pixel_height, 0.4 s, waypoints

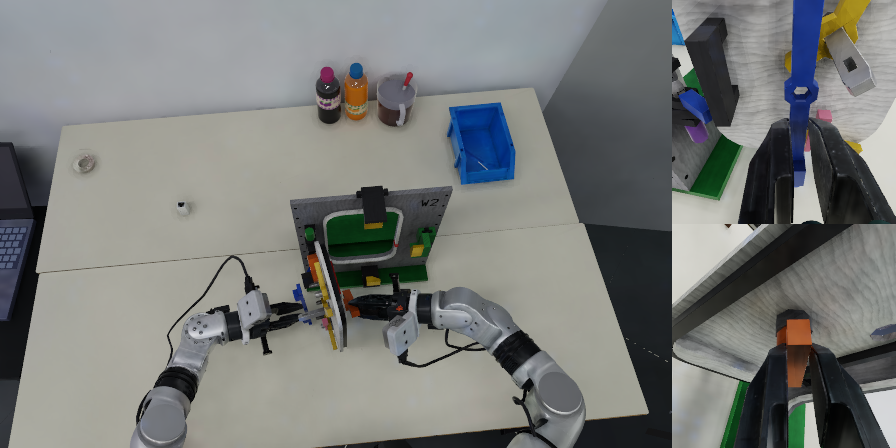R 16 830 250, -95 30 12, -18 -79 59, 11. L -83 873 256, 93 25 28, 28 0 -96, 10. Camera 1017, -2 90 44, 100 2 0

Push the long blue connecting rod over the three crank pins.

R356307187500500500489 L304310143500500502490
